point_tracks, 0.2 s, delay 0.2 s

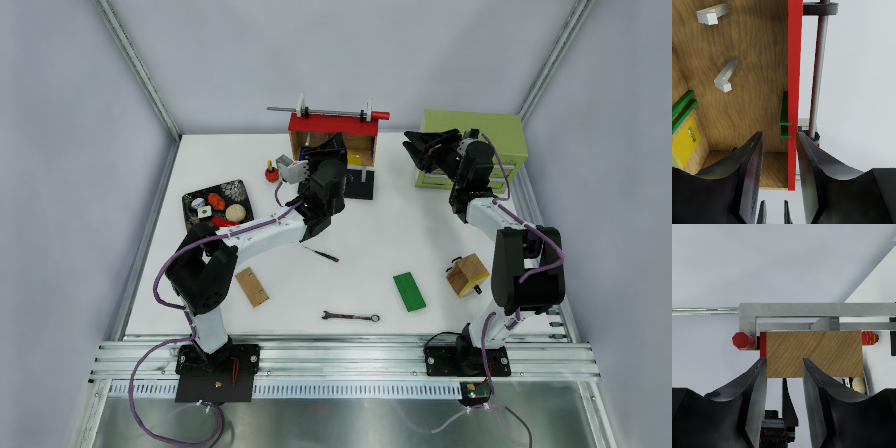R 187 -212 909, -52 -73 45, 2 52 86, 31. L 0 -201 886, -14 -83 54, 0 -55 -84, 29. Camera 951, -1 -51 -86
0: (441.9, 170.9, 0.855)
1: (412.5, 131.5, 0.887)
2: (409.2, 146.2, 0.931)
10: (343.1, 179.2, 0.821)
11: (335.8, 134.0, 0.866)
12: (335.9, 148.7, 0.907)

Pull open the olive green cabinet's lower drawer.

0: (460.0, 181.9, 0.881)
1: (431.1, 142.2, 0.907)
2: (426.8, 155.5, 0.953)
10: (339.7, 179.4, 0.810)
11: (331.4, 133.6, 0.854)
12: (331.8, 148.3, 0.895)
